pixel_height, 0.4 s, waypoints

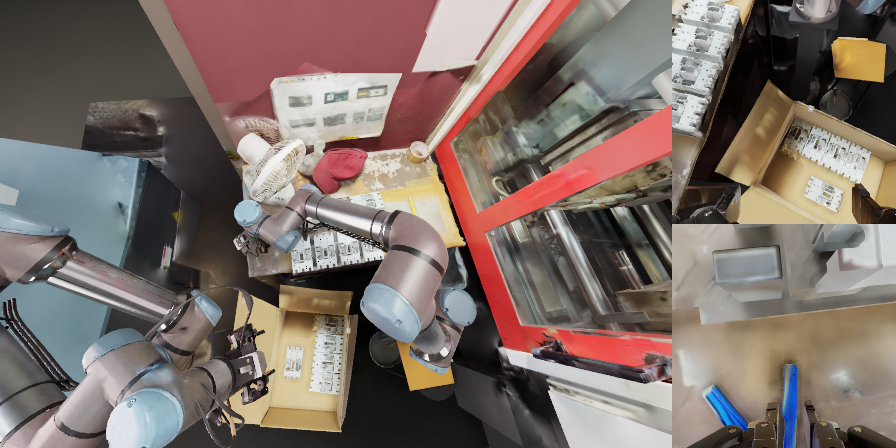R -192 957 251, 1 100 -1, 5 -1 -100, 23. L -118 682 -106, 34 93 13, 35 0 -94, 88. Camera 974, 8 94 33, 100 -8 0

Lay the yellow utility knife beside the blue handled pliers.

R262243154500501500499 L266352292
